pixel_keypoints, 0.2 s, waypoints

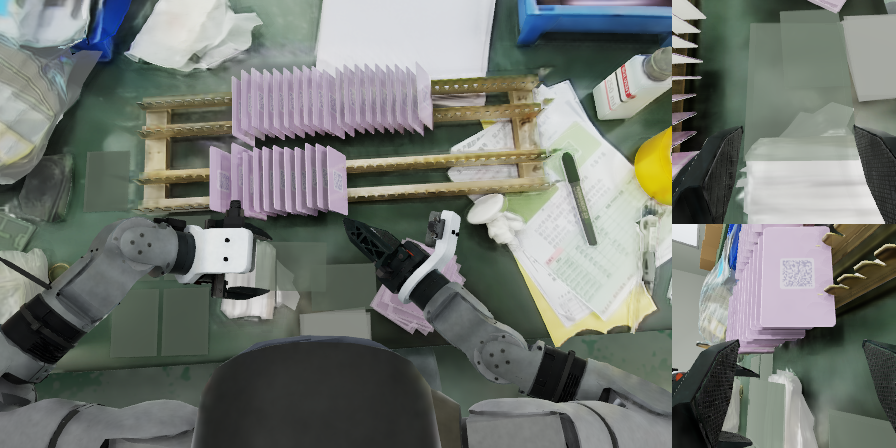R 33 5 632, -66 -62 43, 45 14 88, 68. L -91 52 630, 71 16 68, -3 98 -20, 62. Camera 696, 0 -19 -98

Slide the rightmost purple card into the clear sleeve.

R584589511502487508531504513 L343544500429603501431520499
